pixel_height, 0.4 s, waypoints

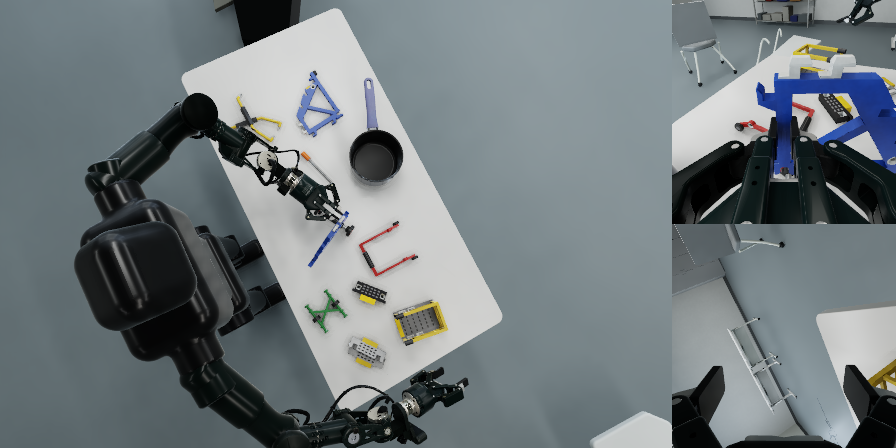R 332 1336 -224, 83 42 38, -51 84 19, 88. L 17 1357 218, 78 30 -55, -59 5 -80, 14. Camera 1512, 0 99 14, 100 0 0

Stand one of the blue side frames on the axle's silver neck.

R455375176 L343220134493494500486
